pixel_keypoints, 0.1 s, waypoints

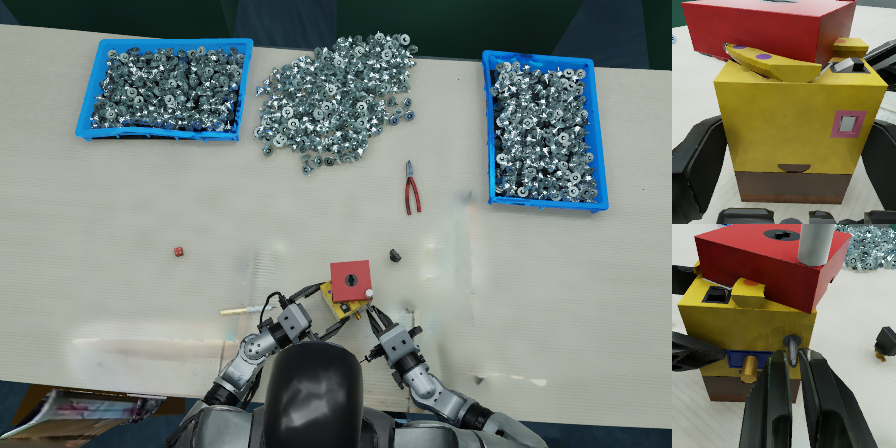R 70 167 1085, -51 -72 47, 85 -52 12, 6. L -4 151 1102, 84 -47 25, 53 81 -26, 72. Camera 1158, 1 -31 -95

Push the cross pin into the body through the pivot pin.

R573711500529639499545625500 L444668499506636504491602495
